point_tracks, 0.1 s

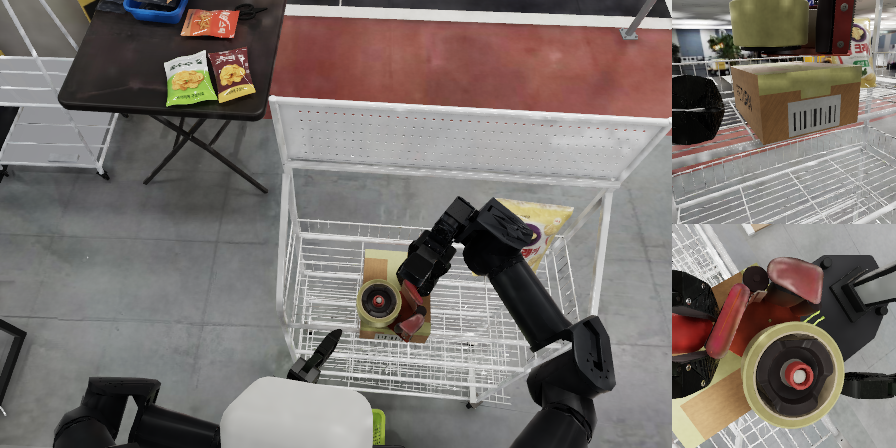R 170 147 1117, -21 62 75, -80 -55 24, 30. L 4 256 1139, 54 -54 65, -19 68 71, 0. Camera 1218, 0 -47 -88
0: (428.7, 258.4, 1.027)
1: (419.4, 294.6, 1.111)
2: (401.3, 281.9, 1.123)
10: (308.2, 371.5, 1.061)
11: (336.8, 335.9, 1.146)
12: (338.4, 331.5, 1.131)

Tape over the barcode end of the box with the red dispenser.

0: (427.7, 260.7, 1.045)
1: (415.0, 293.8, 1.131)
2: (407.8, 288.8, 1.136)
10: (308.2, 370.9, 1.061)
11: (336.8, 335.3, 1.146)
12: (338.4, 330.9, 1.131)
